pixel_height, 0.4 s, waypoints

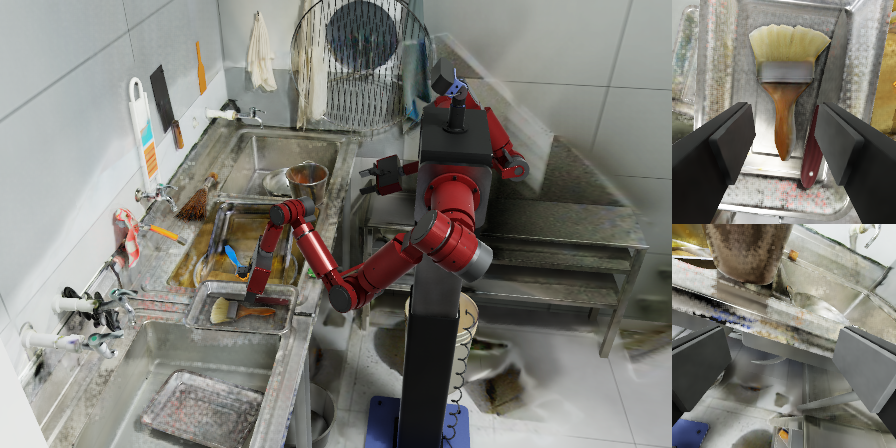R 105 1165 1985, -91 39 13, 0 -30 95, 78. L -240 1113 1292, -34 94 0, -1 0 100, 46. Camera 1364, 0 56 83, 100 0 0

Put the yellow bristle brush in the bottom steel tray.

L253309186500502500499
